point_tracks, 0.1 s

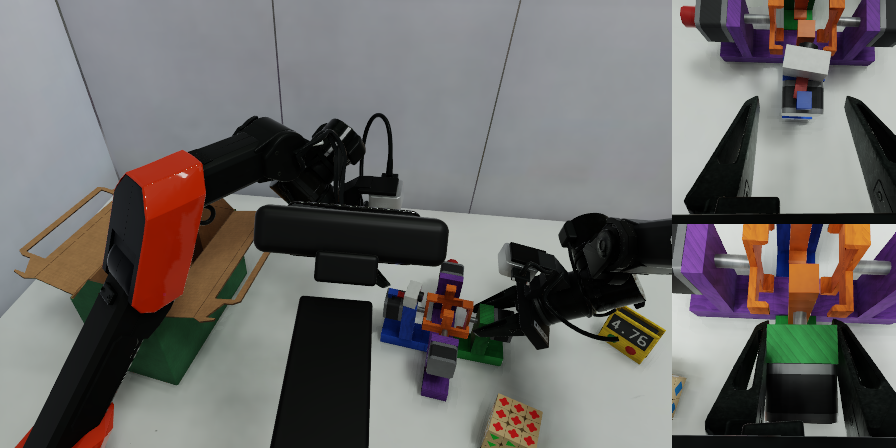R 218 139 646, -75 37 55, 24 -63 74, 36. L 63 59 640, 68 66 31, -22 60 -77, 53. Camera 593, 0 -78 -63
0: (573.1, 297.0, 0.579)
1: (486.9, 335.9, 0.625)
2: (486.5, 305.4, 0.667)
10: (322.2, 209.3, 0.602)
11: (376.4, 283.2, 0.612)
12: (383.9, 249.2, 0.668)

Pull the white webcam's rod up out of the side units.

0: (571.4, 298.9, 0.581)
1: (485.9, 328.8, 0.639)
2: (485.6, 318.0, 0.654)
10: (328.2, 211.1, 0.604)
11: (381.7, 285.6, 0.611)
12: (390.1, 251.2, 0.667)
